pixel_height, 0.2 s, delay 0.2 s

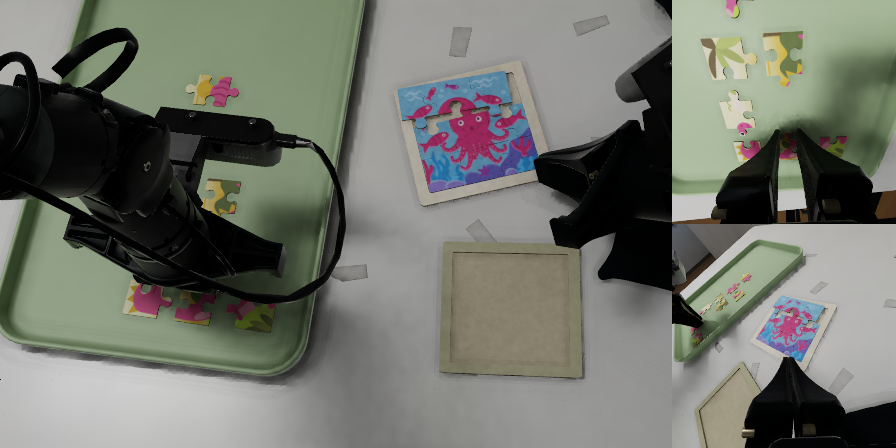R 75 675 306, -71 58 39, 66 38 65, 0. L -205 694 237, -1 100 -2, 98 1 -19, 16. Camera 709, -13 92 37, 99 14 0

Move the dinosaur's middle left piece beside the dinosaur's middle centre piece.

R551168034500500500500 L200280012499500501486
